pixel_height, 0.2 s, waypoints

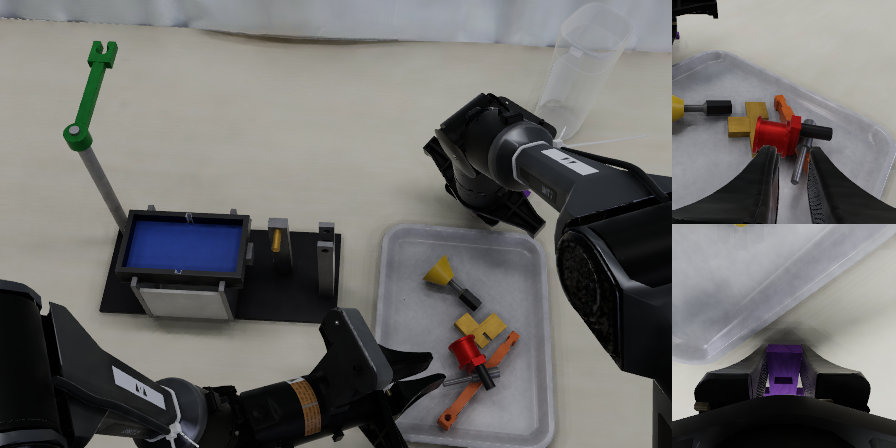R 185 728 452, 23 95 23, -69 0 72, 26. L 88 669 218, 85 39 36, 43 -10 -90, 16. Camera 743, 0 86 50, 100 0 0

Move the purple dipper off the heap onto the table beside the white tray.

R486200019502500499487 L425373075500500500499
